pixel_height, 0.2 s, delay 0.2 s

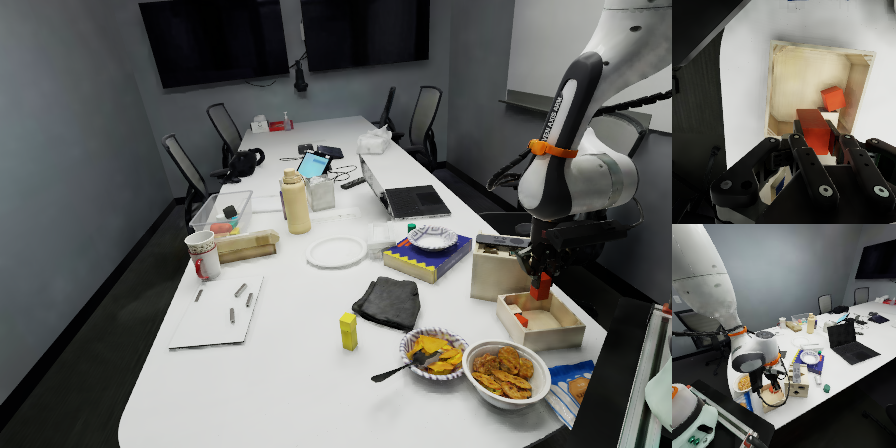R 415 509 670, 0 100 -1, -99 0 -11, 29. Camera 630, -4 43 90, 99 10 0

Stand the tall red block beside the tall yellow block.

R525282131500497500472
